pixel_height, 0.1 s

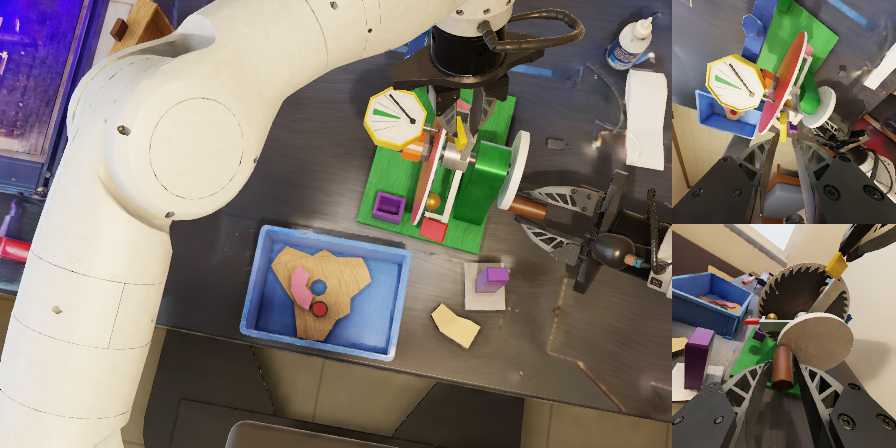R 227 959 252, -84 32 43, 24 -49 84, 30. L 133 822 301, 8 93 -37, 97 1 23, 21. Camera 1068, 0 97 23, 100 0 0

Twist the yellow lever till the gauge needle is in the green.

R523206108500500500499 L460130239500500500501
